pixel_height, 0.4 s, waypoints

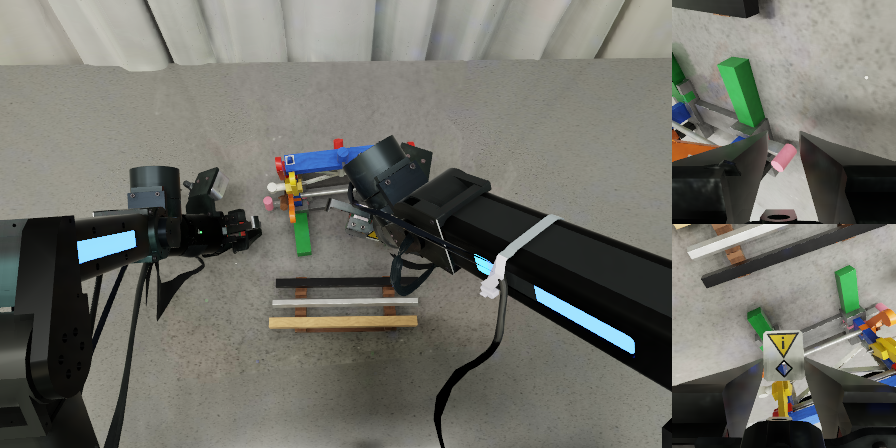R 67 614 248, -8 93 36, -95 -18 25, 37. L -136 710 269, 55 78 32, -82 56 4, 23. Camera 761, 0 93 38, 100 0 0

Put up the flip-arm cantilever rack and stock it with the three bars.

R357199174528471484463 L251234051500500500501
